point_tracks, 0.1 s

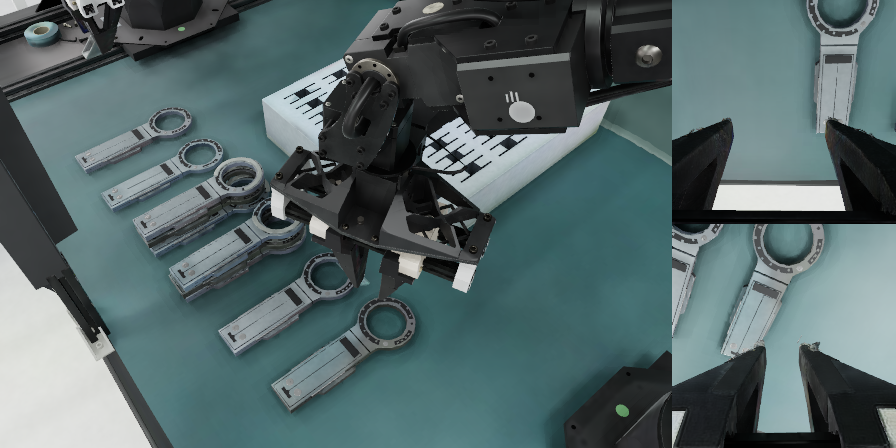R 29 44 456, 0 63 78, 89 35 -29, 16. L -288 -229 681, 1 63 77, 61 61 -51, 49. Camera 510, -1 -64 -77
0: (380.7, 175.3, 0.363)
1: (351.7, 270.8, 0.462)
2: (392.7, 287.9, 0.451)
10: (55.8, -71.2, 0.588)
11: (107.2, 45.5, 0.663)
12: (84.0, 20.2, 0.698)

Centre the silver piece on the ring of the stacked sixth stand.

0: (399.4, 200.8, 0.345)
1: (366.5, 295.5, 0.443)
2: (409.5, 313.0, 0.433)
10: (55.8, -71.1, 0.588)
11: (107.3, 45.7, 0.663)
12: (83.9, 20.1, 0.699)
